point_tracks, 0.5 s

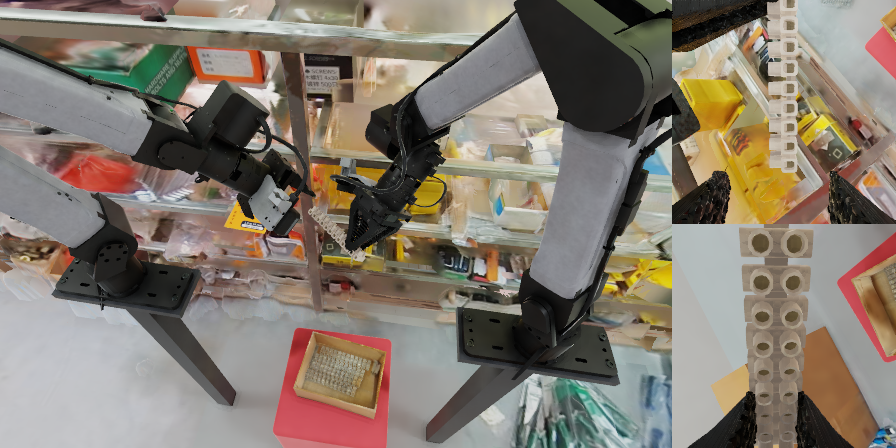R 32 34 626, -54 79 29, 57 9 82, 21. L -61 -34 642, 66 36 66, -61 76 21, 50. Camera 1243, 0 -62 -78
0: (398.3, 185.2, 0.591)
1: (348.6, 243.8, 0.609)
2: (361.8, 244.9, 0.643)
10: (241.9, 172.5, 0.564)
11: (288.2, 219.8, 0.650)
12: (312.8, 187.9, 0.635)

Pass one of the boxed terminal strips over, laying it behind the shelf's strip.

0: (398.3, 185.2, 0.591)
1: (351.0, 244.0, 0.615)
2: (359.7, 244.8, 0.637)
10: (254.9, 177.8, 0.577)
11: (300.0, 222.5, 0.663)
12: (323.4, 191.0, 0.648)
